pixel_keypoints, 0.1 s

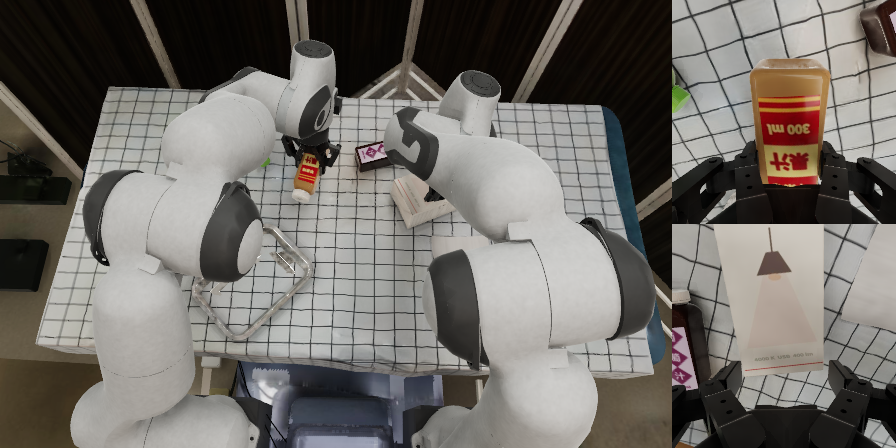R 194 -94 1113, -13 42 90, 29 88 -37, 76. L -59 -137 1173, -6 55 83, 96 27 -11, 43. Camera 1133, -1 -39 -92

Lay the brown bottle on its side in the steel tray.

R603393500577409501595467499 L477359500481415502472412498
